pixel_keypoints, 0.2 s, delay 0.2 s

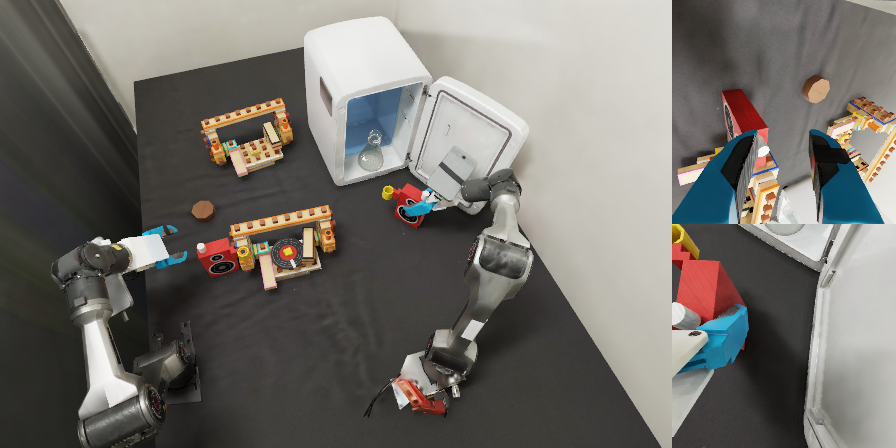R 221 -55 1150, -51 4 86, 62 -67 40, 35. L -381 46 943, 7 -5 100, -39 -92 -2, 45. Camera 1030, 1 -51 -86

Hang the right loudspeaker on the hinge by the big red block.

R598465468567476478570469466 L314537500334508500347550500
